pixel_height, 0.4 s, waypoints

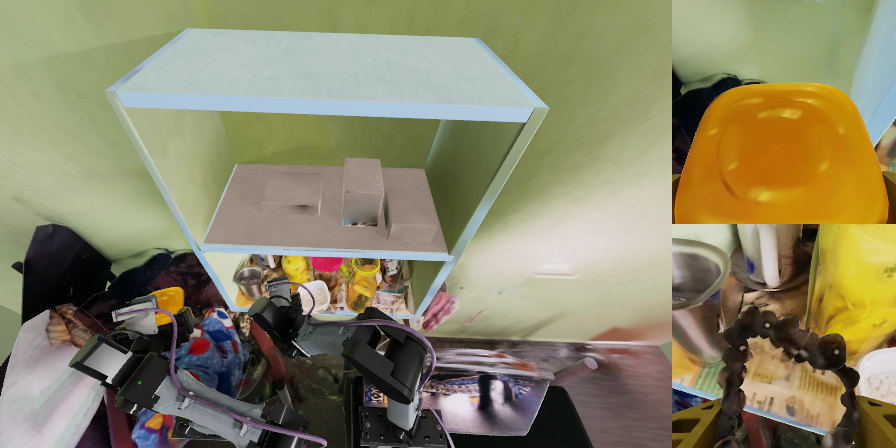R -141 783 401, -20 54 81, 97 -2 25, 54. L -396 659 289, -25 42 87, 96 -1 27, 88. Camera 886, 2 74 67, 100 -3 0

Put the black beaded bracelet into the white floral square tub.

R302294136484493497485 L161316227500500500478
